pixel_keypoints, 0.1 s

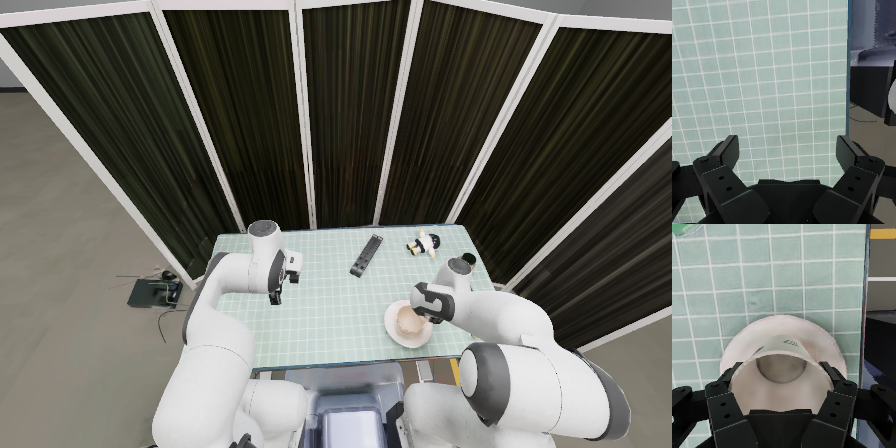R 367 340 1055, -1 66 76, 1 76 -66, 64. L -189 224 917, -2 66 75, -2 75 -66, 85. Camera 1153, 1 -66 -75

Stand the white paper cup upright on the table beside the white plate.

R611609502599612506605647498
